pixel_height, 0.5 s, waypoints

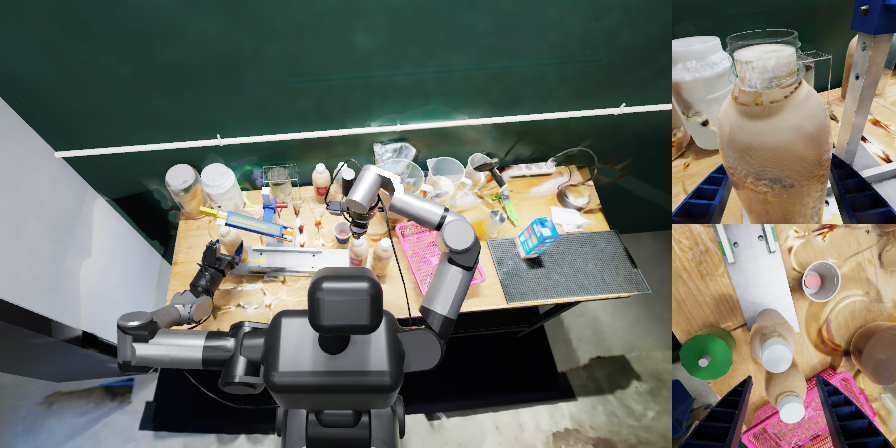R 63 1044 596, -4 99 13, 29 -11 95, 55. L -408 1167 619, 26 22 94, 96 0 -26, 72. Camera 1344, -1 86 51, 100 2 0

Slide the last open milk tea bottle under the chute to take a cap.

R360230301500500500501 L235243161502501500484
